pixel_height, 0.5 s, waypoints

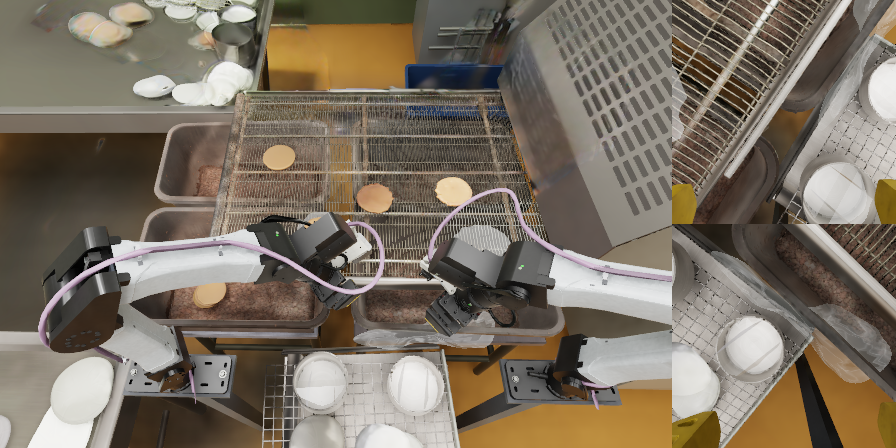R 200 746 275, -17 96 20, 73 -1 68, 70. L -16 745 337, 36 90 26, 57 1 -82, 78. Camera 845, -2 85 52, 100 2 0

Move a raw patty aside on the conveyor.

R453241086499521499515 L364218077503487495515
